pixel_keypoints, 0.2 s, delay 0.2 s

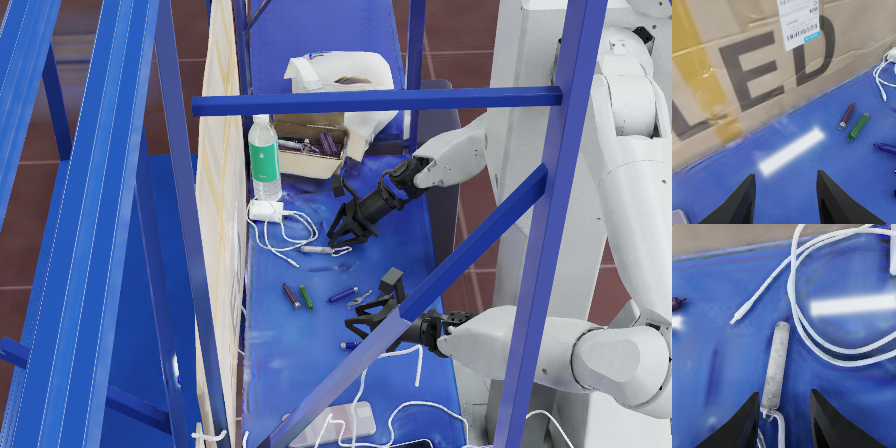R -5 31 2242, -76 58 29, -7 -51 86, 30. L 36 167 1916, -84 -10 53, 51 -47 72, 37. Camera 1564, 0 -74 -68

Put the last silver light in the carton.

R534479500490538499489518501 L579654500529626501511653499
